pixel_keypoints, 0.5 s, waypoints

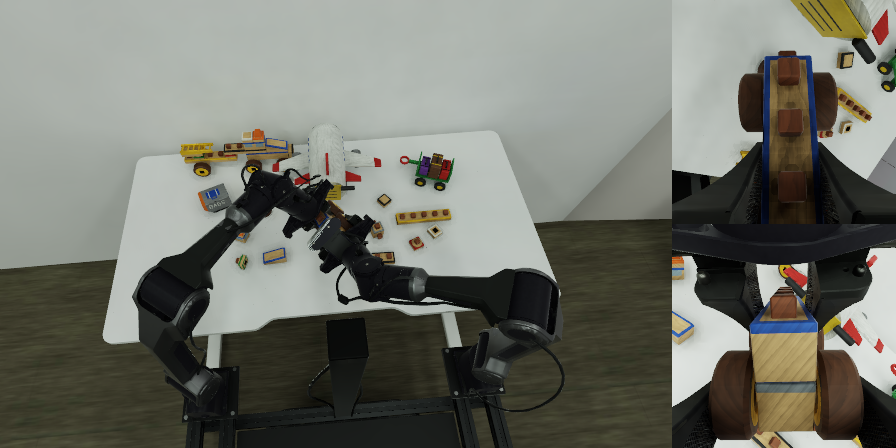R 2 18 906, -27 -37 89, 67 -73 -10, 75. L -33 -17 931, 41 22 88, 66 -74 -12, 31. Camera 1007, -1 -50 -87

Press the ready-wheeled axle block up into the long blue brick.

R520550517491543519522492516 L462471497491487498485496494
